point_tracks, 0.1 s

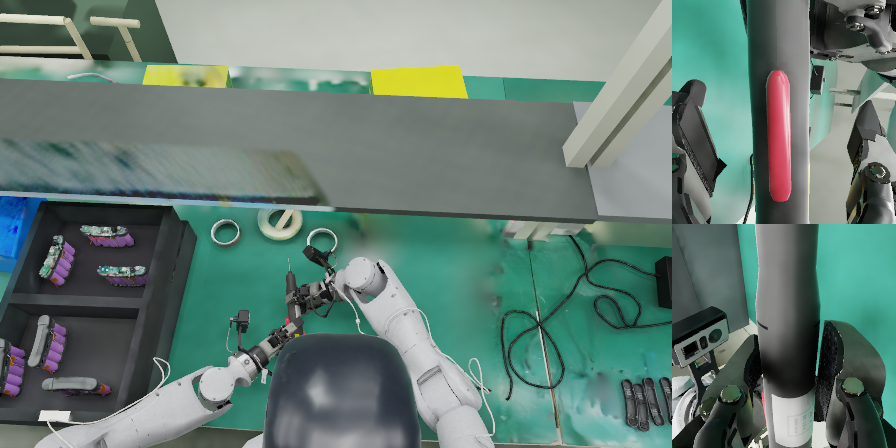R -114 205 1285, -79 31 53, 62 36 70, 35. L -100 263 1242, 70 -46 54, 25 -56 -79, 78. Camera 1376, 0 -47 -88
0: (328.3, 291.4, 1.221)
1: (285.5, 299.4, 1.266)
2: (299.7, 304.6, 1.304)
10: (259.4, 356.2, 1.177)
11: (300.2, 319.6, 1.203)
12: (293.0, 334.7, 1.281)

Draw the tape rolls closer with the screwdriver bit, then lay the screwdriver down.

0: (328.2, 291.5, 1.221)
1: (290.0, 301.1, 1.278)
2: (295.2, 303.0, 1.292)
10: (259.4, 356.2, 1.177)
11: (298.6, 323.0, 1.220)
12: (294.4, 331.7, 1.265)
